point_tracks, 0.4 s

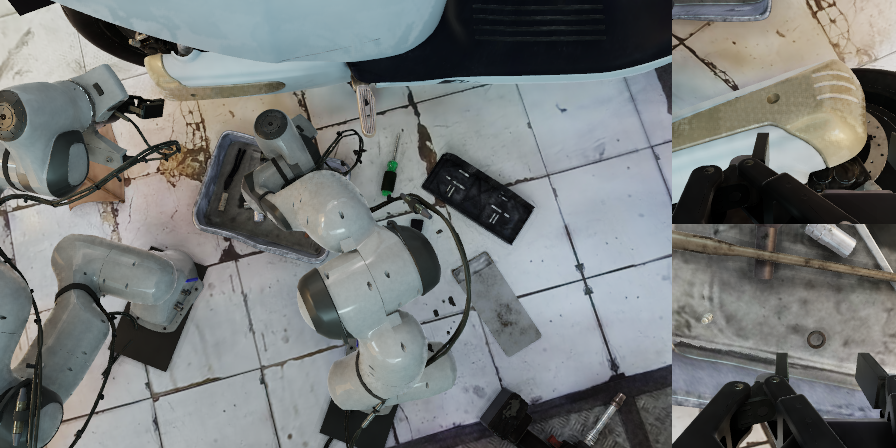R -119 -155 1313, 3 13 99, -100 -7 4, 55. L -400 -260 1004, 20 -32 93, -95 -31 9, 88. Camera 1338, -3 -14 -99
0: (286.0, 154.7, 1.194)
1: (305.7, 167.6, 1.312)
2: (278.3, 165.9, 1.315)
10: (105.3, 103.0, 0.893)
11: (118.5, 90.3, 1.009)
12: (166.2, 105.4, 0.999)

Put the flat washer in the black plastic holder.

0: (284.9, 154.6, 1.196)
1: (304.7, 168.6, 1.313)
2: (277.1, 166.6, 1.316)
